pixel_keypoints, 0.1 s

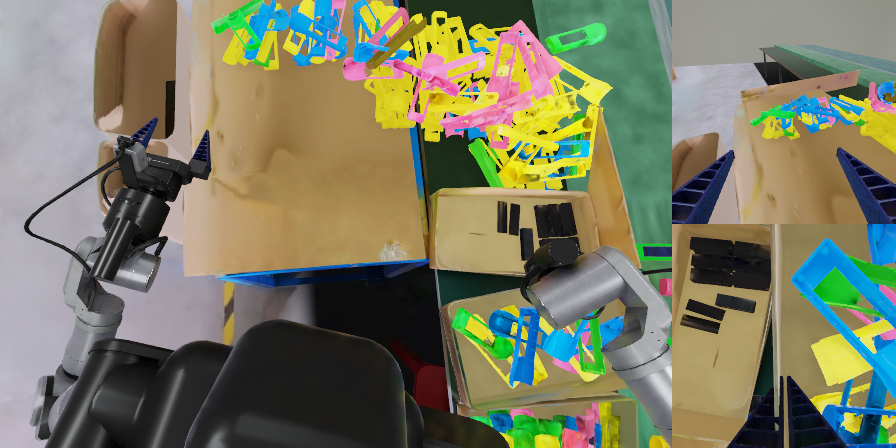R 409 134 771, 34 15 93, 18 96 -22, 6. L -302 -186 728, 24 -92 31, 97 24 -5, 103. Camera 1015, 0 -20 -98

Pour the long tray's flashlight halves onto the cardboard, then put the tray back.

R703586443691573452695588454 L299431466353353463289335462
